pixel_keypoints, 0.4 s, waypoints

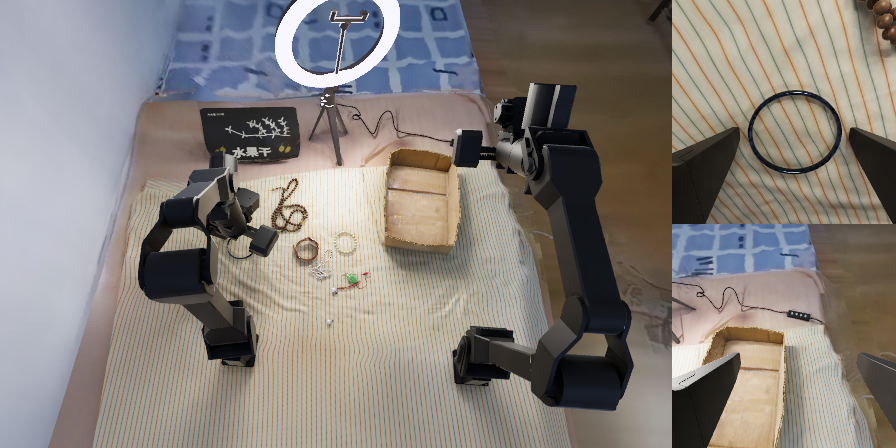R 296 -144 722, 6 -31 95, 100 6 -4, 86. L -219 44 901, -1 46 89, 91 36 -18, 82. Camera 831, 2 -48 -88

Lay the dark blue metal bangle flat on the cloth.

R685398500630382500688386500 L394492501426542500386516502
